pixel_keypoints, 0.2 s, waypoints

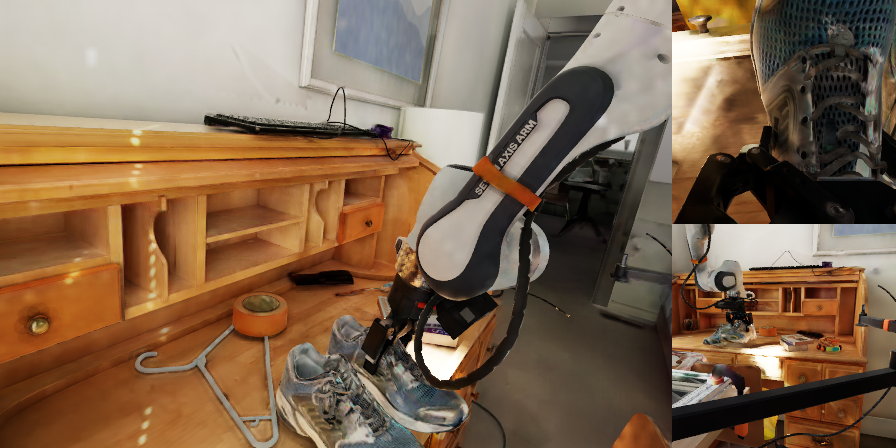R 80 228 644, -29 89 35, -66 8 -75, 79. Camera 456, 10 -96 -26

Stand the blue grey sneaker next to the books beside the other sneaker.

R563620516549698493528716541
